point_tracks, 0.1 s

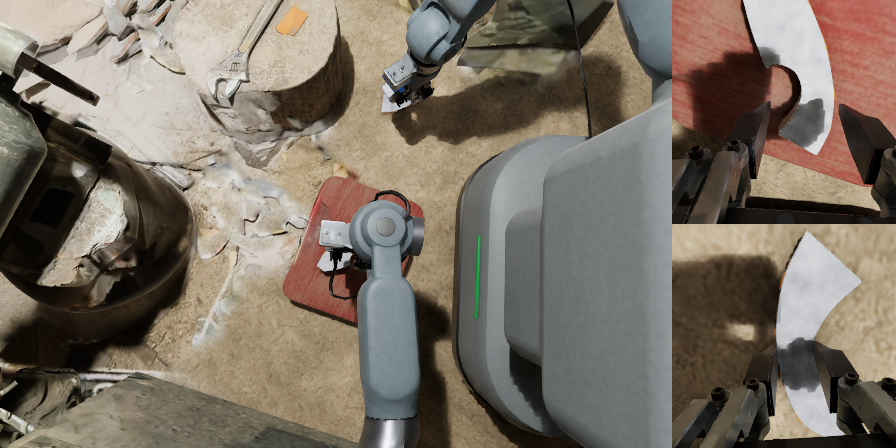R 179 -308 1069, 2 9 100, -56 -82 8, 28. L 54 55 930, -4 15 99, 8 -99 15, 49. Camera 1058, -1 -9 -100
0: (417.4, 77.0, 0.950)
1: (415.0, 105.4, 1.067)
2: (403.8, 89.8, 1.071)
10: (367.7, 244.1, 0.811)
11: (362.8, 233.6, 0.935)
12: (360.4, 266.0, 0.925)

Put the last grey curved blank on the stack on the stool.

0: (420.6, 67.5, 0.917)
1: (413.0, 96.0, 1.034)
2: (407.5, 89.8, 1.037)
10: (364.5, 242.2, 0.790)
11: (355.0, 234.8, 0.914)
12: (354.2, 268.1, 0.900)
